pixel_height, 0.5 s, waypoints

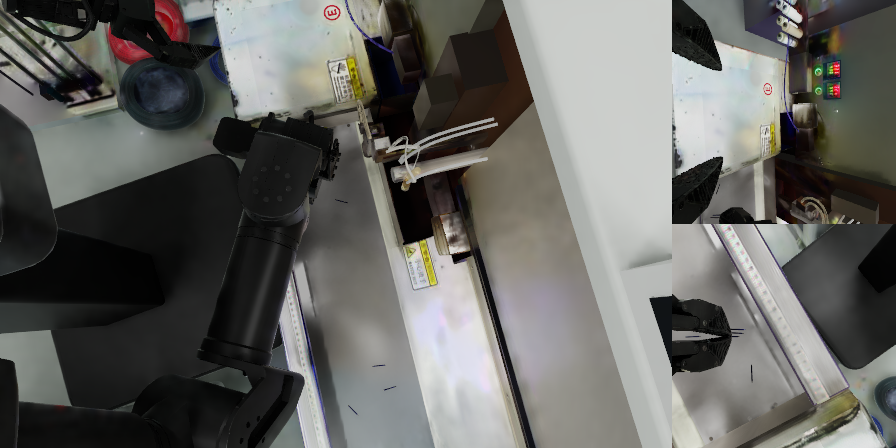R -44 862 206, 1 100 -1, 29 0 96, 0. L -169 708 430, 81 57 14, 18 -1 -98, 95. Camera 887, 0 99 16, 100 0 0

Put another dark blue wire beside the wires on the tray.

R309191016501505500500
